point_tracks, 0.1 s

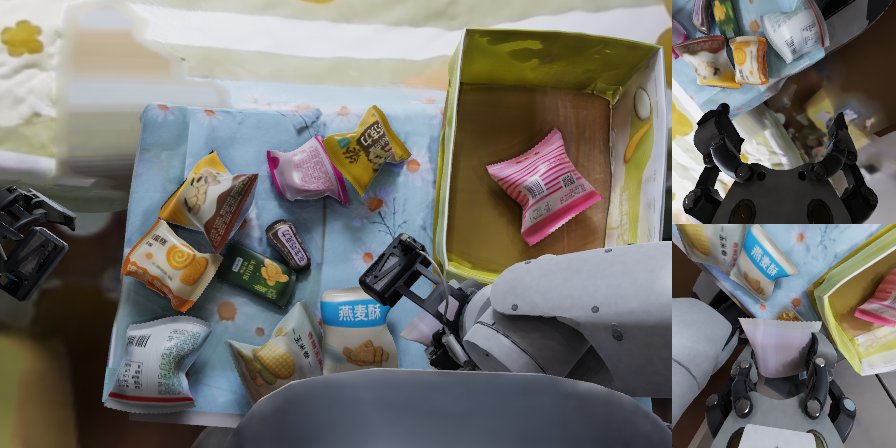R 129 115 858, -13 14 98, 66 -73 19, 66. L -338 47 885, 39 41 83, -56 82 -14, 120. Camera 1054, 0 -16 -99
0: (489.9, 329.0, 0.740)
1: (428.8, 359.6, 0.850)
2: (479.0, 300.1, 0.866)
10: (-49.4, 222.2, 0.786)
11: (-3.3, 317.8, 0.875)
12: (73.0, 214.9, 0.895)

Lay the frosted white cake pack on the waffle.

0: (505.6, 347.6, 0.749)
1: (449.9, 377.6, 0.860)
2: (490.9, 315.7, 0.875)
10: (-49.2, 222.4, 0.786)
11: (-3.4, 318.2, 0.875)
12: (73.3, 214.8, 0.895)
